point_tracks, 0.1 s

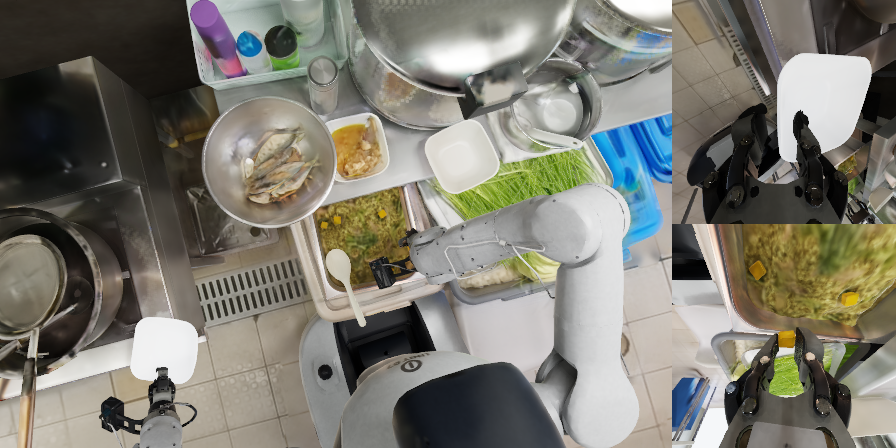R 185 57 1258, -8 -1 100, -39 -92 -4, 22. L -406 360 1201, -30 -35 89, 12 -94 -33, 32. Camera 1222, 0 -5 -100
0: (423.8, 250.3, 1.138)
1: (414.9, 255.1, 1.259)
2: (408.4, 239.5, 1.257)
10: (162.1, 413.1, 1.095)
11: (162.2, 368.8, 1.193)
12: (162.1, 387.4, 1.210)

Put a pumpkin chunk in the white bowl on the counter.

0: (437.4, 230.0, 1.087)
1: (425.1, 235.2, 1.207)
2: (420.6, 223.8, 1.206)
10: (155.9, 422.7, 1.057)
11: (156.5, 376.4, 1.155)
12: (156.0, 395.7, 1.171)
